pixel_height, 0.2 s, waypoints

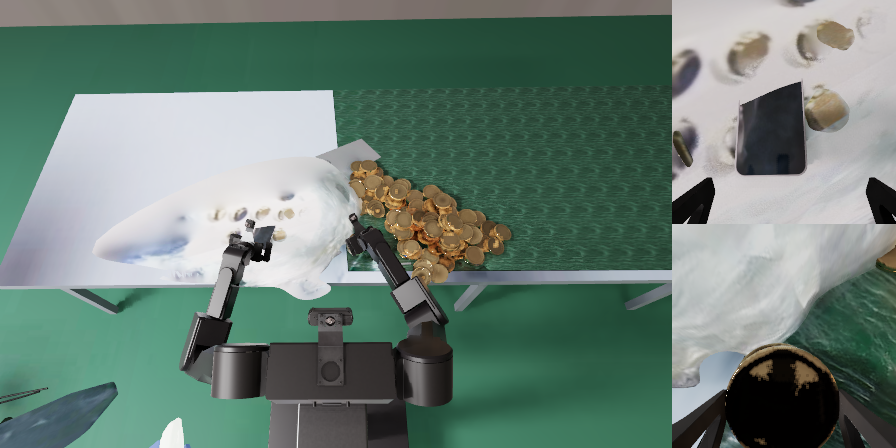R 62 1336 645, -23 89 39, 86 0 52, 72. L -298 1224 587, 18 75 64, 96 -1 -26, 100. Camera 1392, -1 88 47, 100 2 0

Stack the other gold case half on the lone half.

R358241057499501500465 L257243168499500501501
